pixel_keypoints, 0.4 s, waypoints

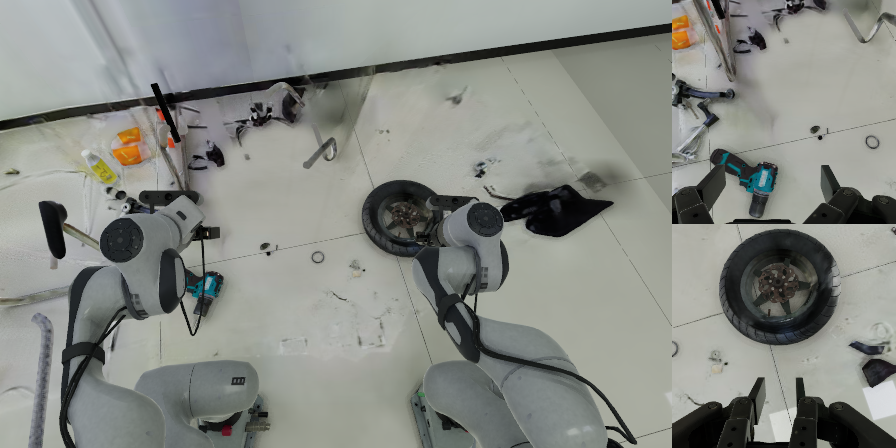R 269 49 1088, -2 16 99, 100 5 1, 31. L -346 19 967, -2 -2 100, 100 -1 2, 87. Camera 1256, 2 -48 -88

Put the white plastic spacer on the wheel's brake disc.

R550521624537536607551538607
